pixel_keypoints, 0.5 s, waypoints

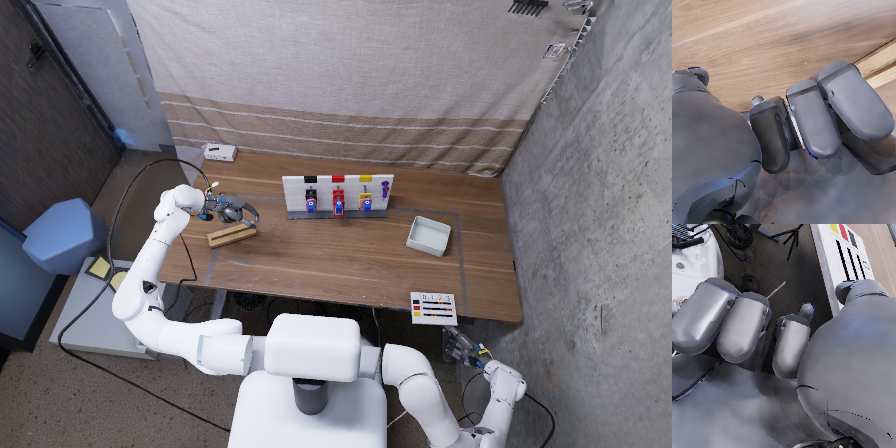R 415 397 1403, -68 -63 38, 1 -53 -85, 27, tips -22 -146 235, -18 -176 234, -4 -138 138, 19 -142 130, 32 -145 124. L -298 0 1331, 55 77 33, -3 -37 93, 52, tips -54 137 231, -52 198 232, -18 138 131, 4 142 127, 23 144 123. Camera 1394, 2 -54 -84

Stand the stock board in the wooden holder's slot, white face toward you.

R628683507602650504604646511 L411460495433496487430504505t507512497i506485498r500500500l500500500
